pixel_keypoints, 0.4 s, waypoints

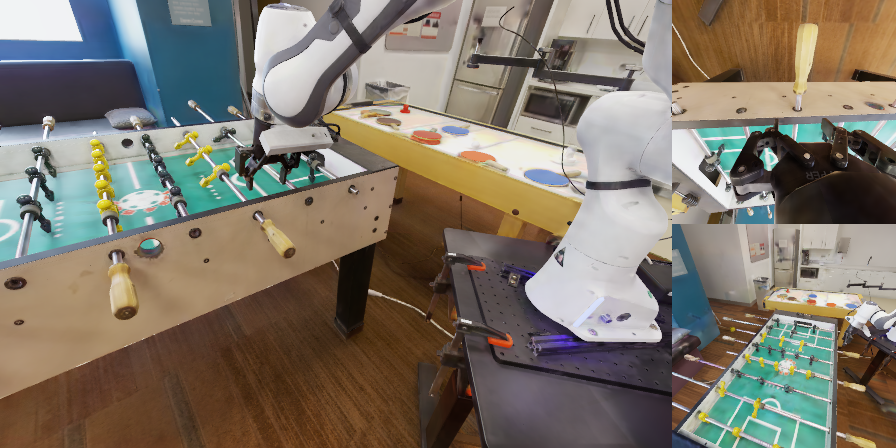R -160 -91 693, -24 71 66, -80 24 -55, 77. Camera 484, 6 -83 -55

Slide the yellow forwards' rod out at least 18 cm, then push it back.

R447400436463468436422483433
